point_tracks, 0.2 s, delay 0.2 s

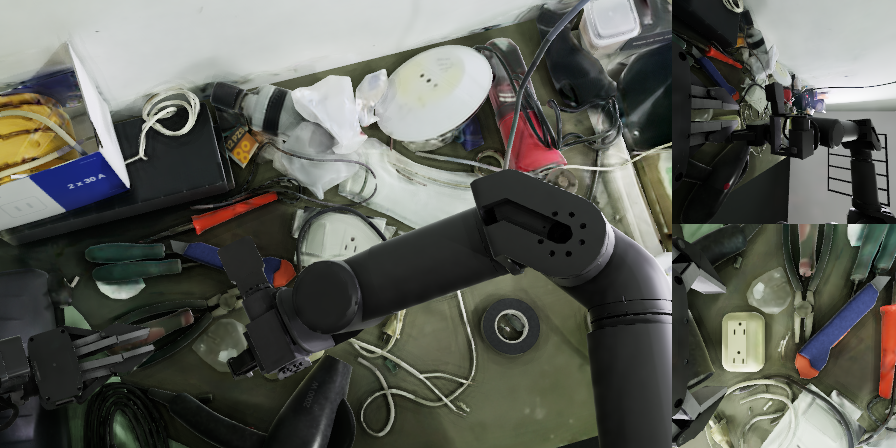R -69 172 1143, 0 26 96, 90 -43 12, 107. L -235 143 994, 88 -23 41, 35 90 -24, 15. Camera 1199, 0 -26 -96
0: (279.7, 338.3, 1.027)
1: (243.5, 370.7, 1.136)
2: (327.1, 329.5, 1.150)
10: (34.7, 375.3, 0.945)
11: (143.0, 358.3, 0.990)
12: (134.4, 330.7, 0.998)

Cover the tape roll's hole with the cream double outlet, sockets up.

0: (279.6, 337.2, 1.036)
1: (243.6, 368.7, 1.145)
2: (326.7, 328.4, 1.159)
10: (34.8, 375.5, 0.945)
11: (143.1, 358.6, 0.990)
12: (134.3, 330.5, 0.998)
